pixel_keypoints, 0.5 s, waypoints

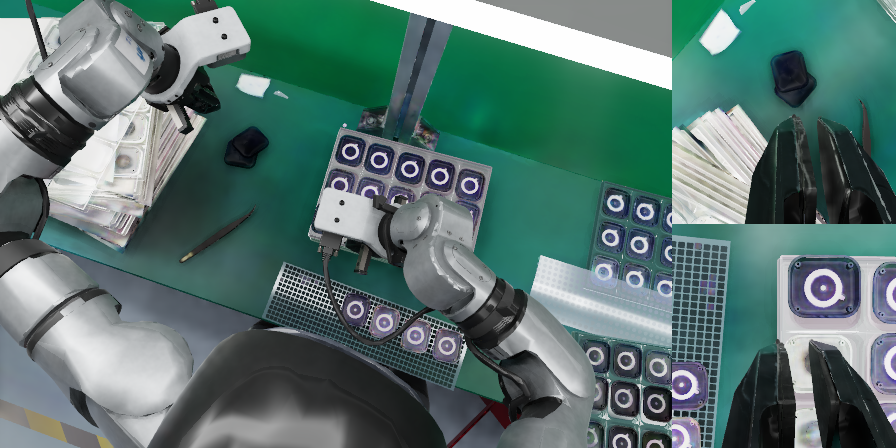R 21 17 660, -45 7 89, 26 -94 21, 11. L -144 -142 592, 28 7 96, 47 86 -20, 8. Camera 720, 0 -22 -98

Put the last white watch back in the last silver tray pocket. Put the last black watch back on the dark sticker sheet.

R560458503505486503511457501 L197200443289257460273241456
